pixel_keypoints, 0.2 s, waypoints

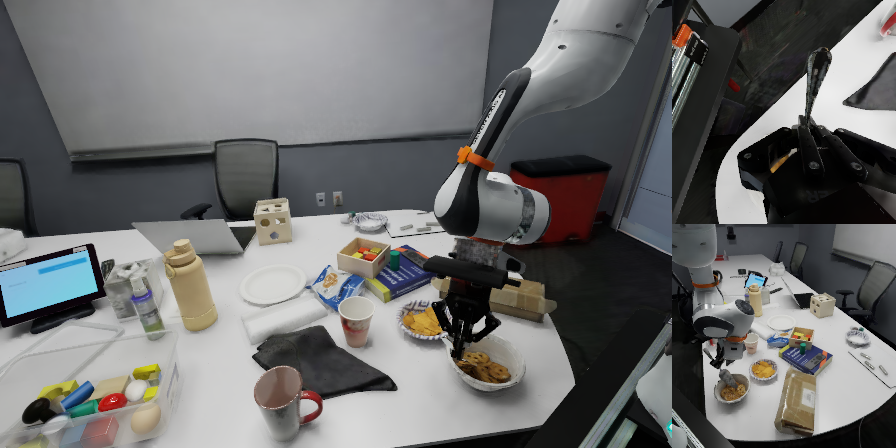R 236 248 634, -18 98 -1, -76 -13 63, 7. Camera 630, -7 -90 -42

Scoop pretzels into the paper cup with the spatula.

R632607504627700518617693511
